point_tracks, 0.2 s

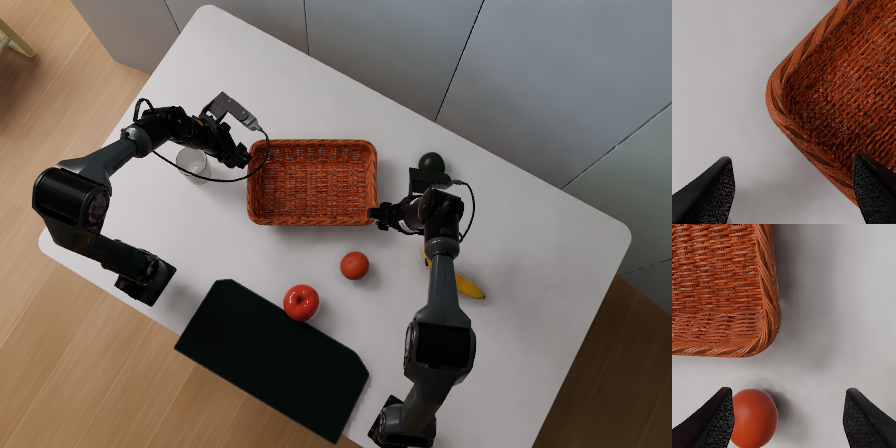R 121 -7 1294, -29 7 95, 95 13 28, 61. L -212 -159 1334, 39 13 91, 70 61 -38, 61. Camera 1391, 0 -22 -98
0: (418.5, 215.7, 1.179)
1: (376.3, 218.2, 1.283)
2: (412.3, 223.3, 1.305)
10: (203.7, 134.8, 1.225)
11: (248.6, 160.2, 1.319)
12: (224.5, 138.9, 1.350)

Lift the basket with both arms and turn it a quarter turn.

0: (414.1, 204.9, 1.197)
1: (371.7, 207.7, 1.298)
2: (407.0, 211.9, 1.323)
10: (209.4, 126.8, 1.238)
11: (253.4, 155.7, 1.328)
12: (230.3, 135.6, 1.363)
